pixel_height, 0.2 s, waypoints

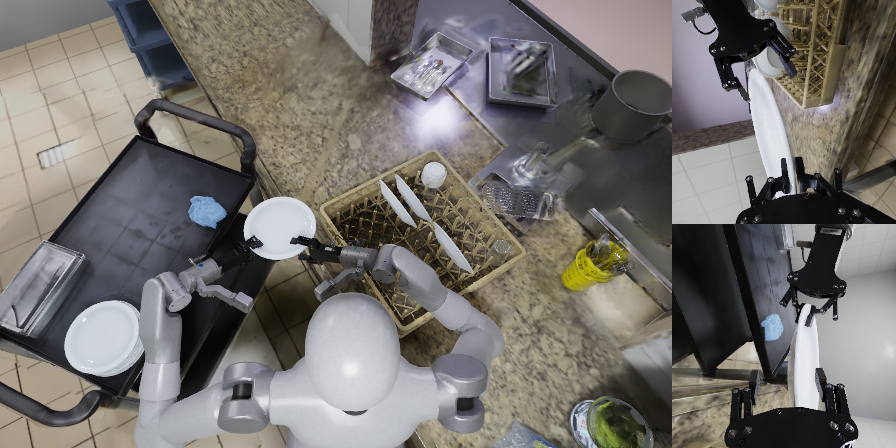R -100 1040 477, -90 33 29, -26 -93 26, 62. L -217 1039 487, 71 33 62, -23 94 -24, 8. Camera 1308, 0 88 47, 100 0 0

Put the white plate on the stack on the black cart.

R310243269502507493501 L258246269500500500492
